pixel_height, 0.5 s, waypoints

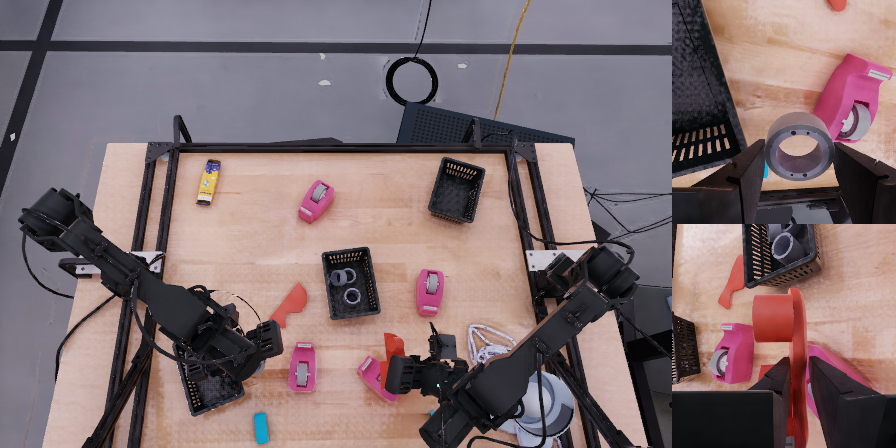R 148 935 121, -54 74 41, 82 57 6, 9. L -138 948 121, 30 94 -14, 93 -26 27, 41. Camera 1060, 2 92 40, 100 -3 0

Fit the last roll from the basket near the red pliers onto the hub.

R401363126500500500491 L355350164520514435459
